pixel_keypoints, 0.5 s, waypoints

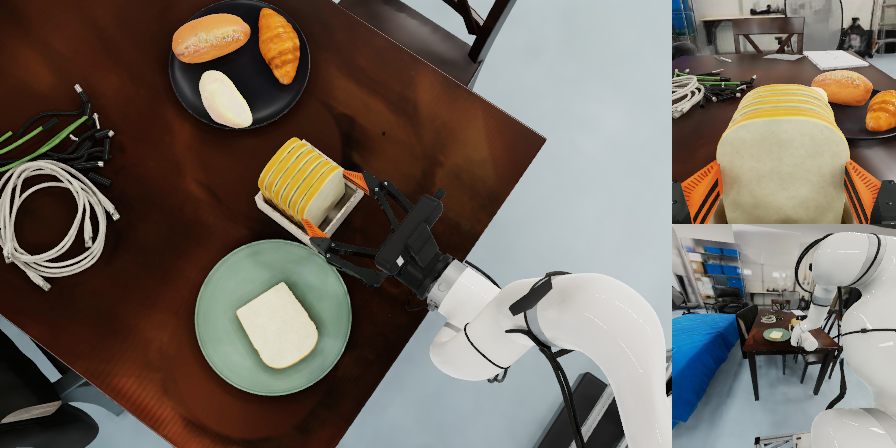R -24 -47 1398, -79 -57 24, 61 -77 19, 97. Camera 1429, 0 -25 -97

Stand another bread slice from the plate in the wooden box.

R541520505458505503510410506
